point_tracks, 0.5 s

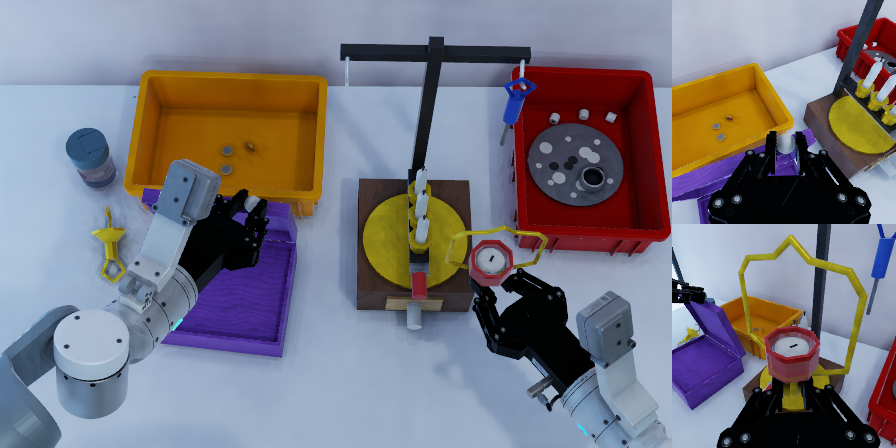R 154 55 933, -57 -68 47, 82 -51 26, 17. L -90 -19 965, 44 -53 72, 87 44 -21, 17. Camera 1056, 0 -44 -90
0: (569.1, 366.7, 0.876)
1: (473.6, 287.7, 0.928)
2: (501.8, 268.7, 0.938)
10: (185.4, 270.8, 0.878)
11: (265.1, 213.8, 0.961)
12: (234.7, 198.2, 0.969)

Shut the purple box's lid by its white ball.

0: (569.0, 366.7, 0.876)
1: (479.9, 283.4, 0.930)
2: (495.3, 273.0, 0.935)
10: (177.3, 336.3, 0.875)
11: (250.8, 270.4, 0.960)
12: (234.6, 261.9, 0.964)
